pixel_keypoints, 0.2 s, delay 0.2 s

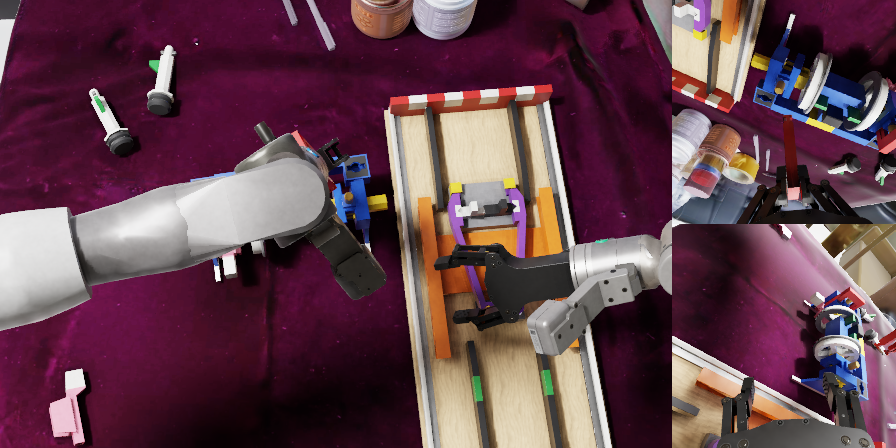R 136 76 1016, -88 16 44, -34 -87 -35, 65. L -26 -62 985, 7 -13 99, -84 53 12, 11. Camera 1113, 0 -32 -95

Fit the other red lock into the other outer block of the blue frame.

R721577500629647501606549499 L512466516499448512516440515
